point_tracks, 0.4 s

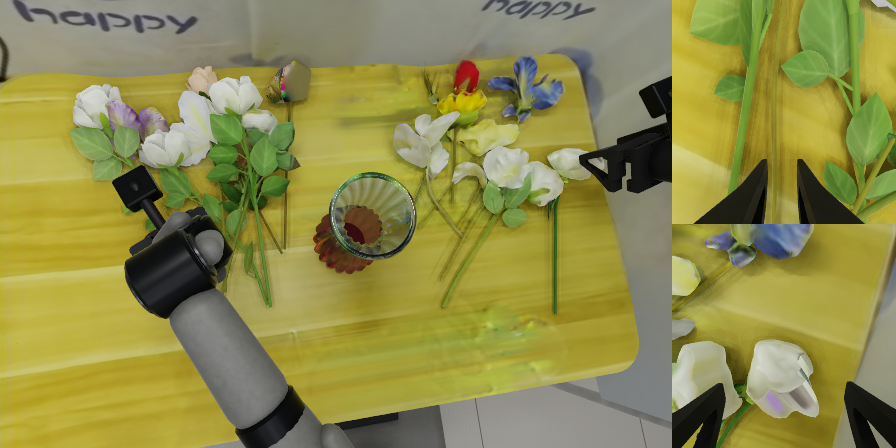R 425 -114 648, -30 -28 91, 91 -38 18, 74. L -223 20 603, -29 -11 95, 82 -54 19, 18. Camera 658, 13 -16 -98
0: (687.4, 163.0, 0.538)
1: (581.7, 162.4, 0.639)
2: (628.5, 141.5, 0.656)
10: (178.2, 252.2, 0.489)
11: (195.9, 230.8, 0.607)
12: (173.0, 244.8, 0.600)

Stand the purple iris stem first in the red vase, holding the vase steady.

0: (702.9, 168.3, 0.525)
1: (592.3, 164.7, 0.625)
2: (640.1, 143.7, 0.642)
10: (177.1, 251.4, 0.499)
11: (193.1, 230.7, 0.616)
12: (170.7, 244.4, 0.608)
